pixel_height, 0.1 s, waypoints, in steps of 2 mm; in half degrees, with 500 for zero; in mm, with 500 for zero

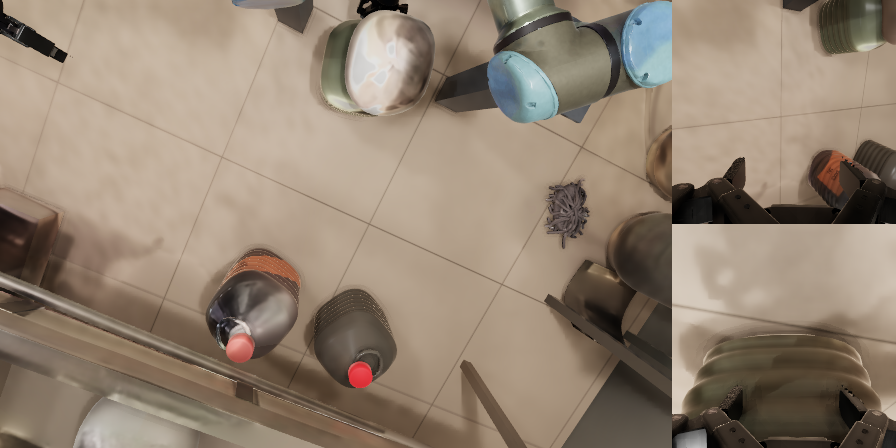R 194 1417 310, -15 81 -57, 97 0 -25, 87. L -523 894 150, 29 89 -34, 83 -42 -38, 87. Camera 1531, 4 97 -22, 100 -5 0

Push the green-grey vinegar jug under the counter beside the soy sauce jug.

R376031057497501500501 L050051319500501501501
